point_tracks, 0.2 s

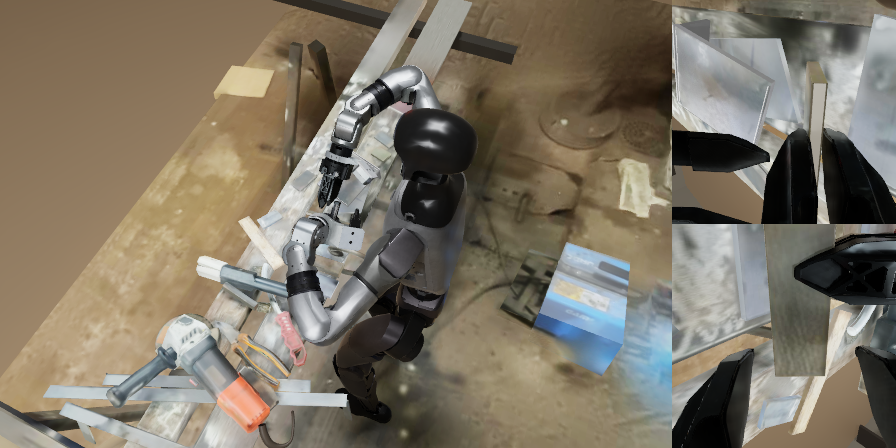R -23 -48 1270, -29 93 23, -30 14 -94, 49. L -3 -4 1263, 30 -11 95, -26 94 20, 6. Camera 1101, 0 -56 -83
0: (341.8, 150.7, 1.243)
1: (330.6, 200.8, 1.302)
2: (320.8, 204.0, 1.237)
10: (316.6, 228.5, 1.149)
11: (333.3, 227.6, 1.265)
12: (336.3, 216.5, 1.260)

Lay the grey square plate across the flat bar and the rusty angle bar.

0: (341.4, 143.0, 1.249)
1: (332.8, 195.6, 1.299)
2: (320.3, 195.4, 1.235)
10: (316.7, 227.7, 1.147)
11: (334.0, 224.4, 1.262)
12: (336.4, 215.9, 1.258)
